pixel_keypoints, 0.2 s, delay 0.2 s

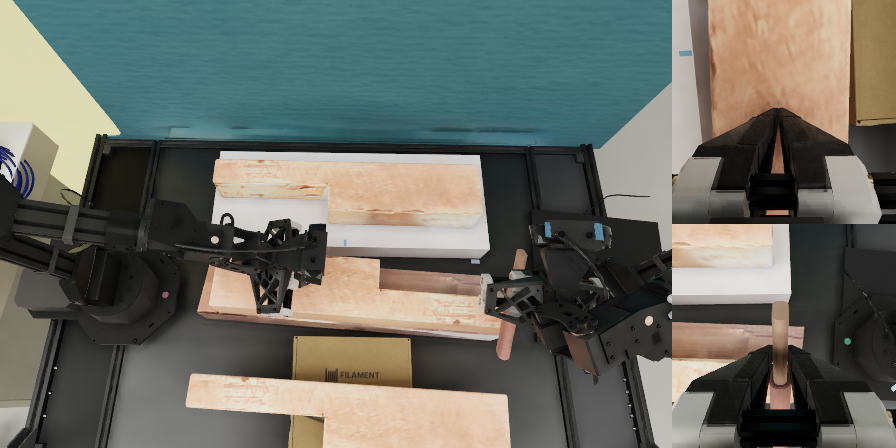R 273 75 659, 7 -27 96, 100 3 -6, 11. L -51 96 770, 49 35 80, -7 93 -36, 0. Camera 915, 0 -35 -94

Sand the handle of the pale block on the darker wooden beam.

R726638503684571496699574498 L427556512467594513468577513
